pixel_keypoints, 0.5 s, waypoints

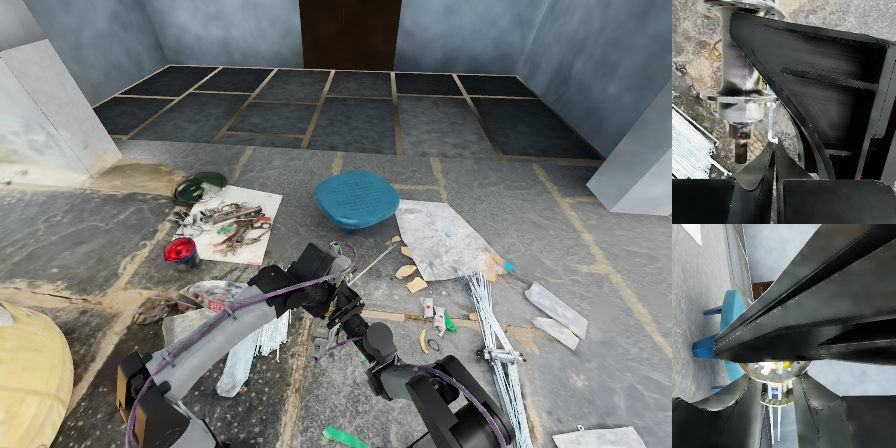R 8 175 750, -63 -63 45, 11 -65 -75, 22. L -24 219 710, 41 30 86, 76 41 -51, 0. Camera 876, 0 -70 -71

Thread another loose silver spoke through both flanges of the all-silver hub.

R532646500502597489503592511 L470621513498624511492617511
